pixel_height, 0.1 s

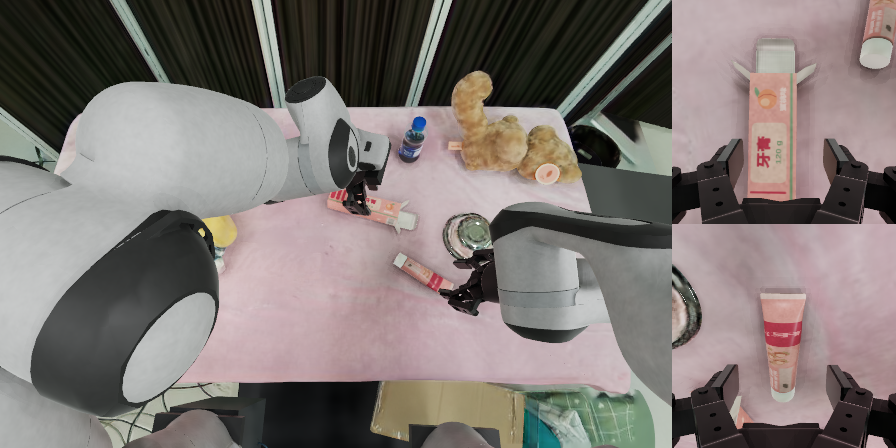R 252 738 176, -41 87 26, -53 1 -85, 62. L 83 737 361, 38 92 -12, -28 -1 -96, 56. Camera 825, 1 93 37, 100 -1 0

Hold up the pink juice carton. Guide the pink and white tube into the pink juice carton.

R451279076500499501501 L374198075500501498499
